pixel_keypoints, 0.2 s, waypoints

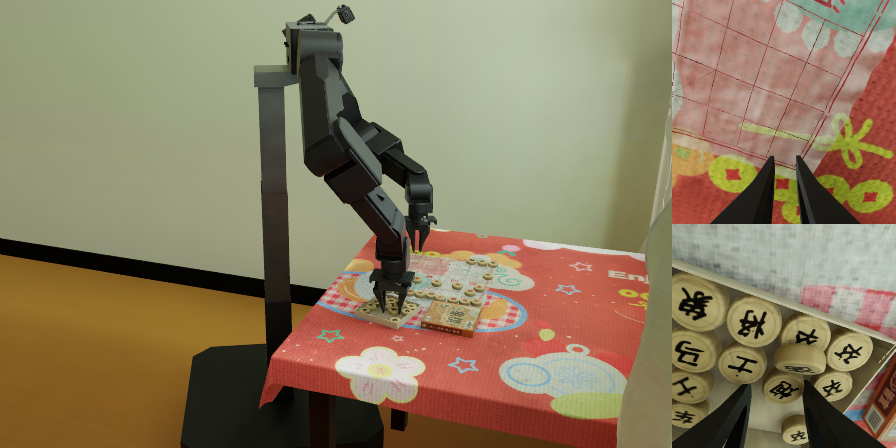R 138 208 1703, 1 95 32, 96 7 -26, 37. L 237 70 2030, -1 97 23, -100 1 -5, 16. Base. Camera 797, 0 -94 -34

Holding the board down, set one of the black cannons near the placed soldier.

R556558501545624500565627501 L582476500575535500585535500 B500500500
